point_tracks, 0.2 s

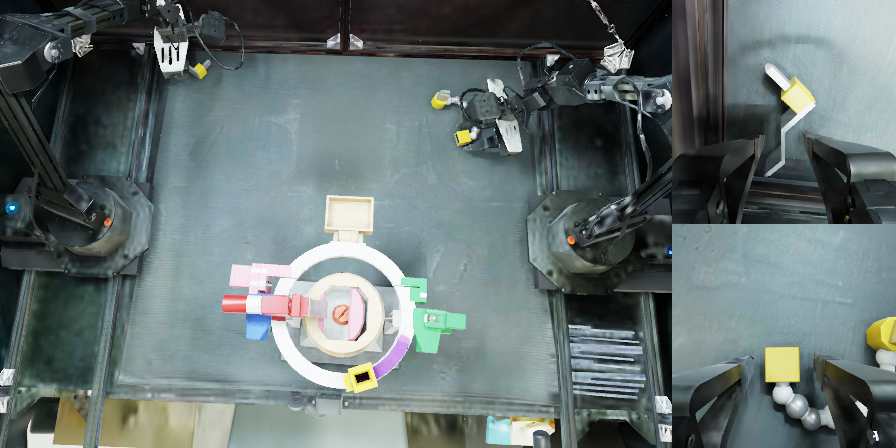R 268 -184 1077, -60 26 76, -21 -96 17, 45. L -338 -341 1126, 0 27 96, 11 96 -27, 32. Camera 1008, 0 -27 -96
0: (513.7, 111.2, 0.986)
1: (468.5, 150.6, 1.072)
2: (460.5, 121.3, 1.082)
10: (163.5, 33.5, 1.010)
11: (181.5, 78.4, 1.119)
12: (180.8, 57.6, 1.133)

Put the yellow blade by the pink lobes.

0: (513.7, 111.3, 0.986)
1: (465.6, 140.5, 1.075)
2: (463.1, 131.4, 1.079)
10: (164.0, 33.7, 1.011)
11: (181.7, 72.2, 1.124)
12: (181.4, 64.2, 1.129)
